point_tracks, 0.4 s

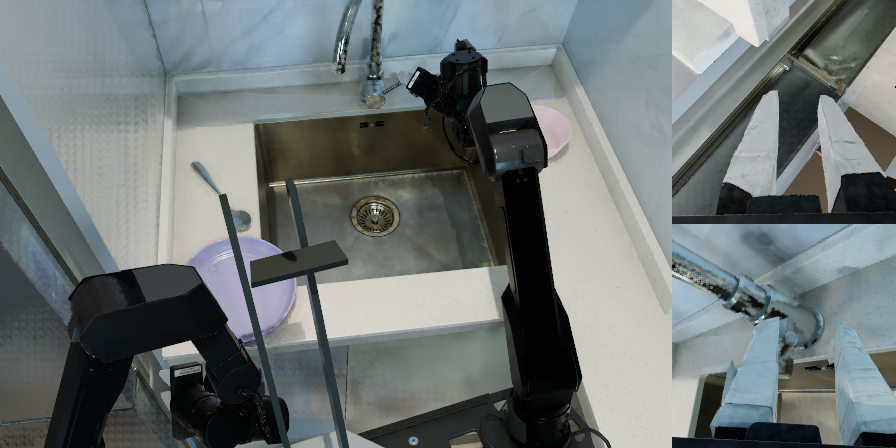R 142 -280 1265, -46 -46 76, 73 30 62, 34. L -254 246 971, -57 -7 82, 1 100 9, 25. Camera 970, 0 -56 -83
0: (443.6, 101.0, 1.174)
1: (398.9, 75.9, 1.249)
2: (416.7, 87.8, 1.282)
10: (200.0, 410.8, 0.873)
11: (169.0, 400.9, 0.973)
12: (167.8, 371.9, 0.969)

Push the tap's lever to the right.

0: (443.8, 102.8, 1.176)
1: (399.2, 78.4, 1.252)
2: (417.3, 90.5, 1.285)
10: (199.7, 410.9, 0.870)
11: (170.0, 400.3, 0.972)
12: (168.6, 370.7, 0.967)
